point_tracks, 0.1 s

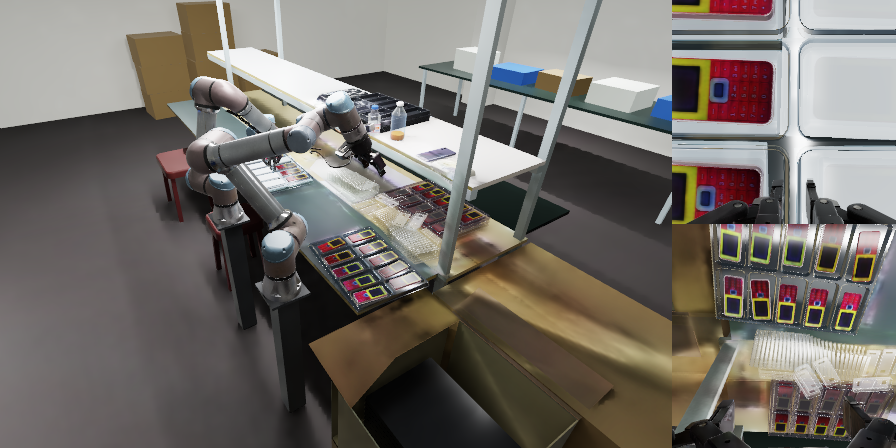R 140 -191 1391, 44 59 67, -54 -42 73, 88. L -384 -336 2345, 0 84 55, -87 27 -42, 20. Camera 1048, 0 -83 -55
0: (361.7, 146.3, 1.310)
1: (384.5, 175.6, 1.352)
2: (366.0, 166.1, 1.430)
10: (270.7, 149.7, 2.279)
11: (269.4, 169.1, 2.337)
12: (275.7, 167.7, 2.353)

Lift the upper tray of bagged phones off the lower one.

10: (270.8, 150.4, 2.282)
11: (269.5, 169.8, 2.339)
12: (275.7, 168.3, 2.356)
